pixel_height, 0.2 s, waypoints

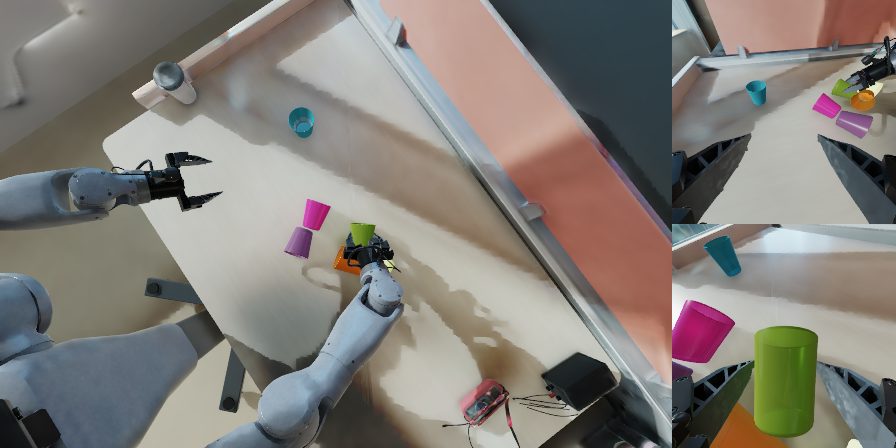R 81 960 43, -11 73 67, 98 18 -3, 68. L -315 813 182, 75 60 28, 35 0 -94, 83. Camera 997, 0 100 8, 100 0 0

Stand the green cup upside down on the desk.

R363236051500500500493
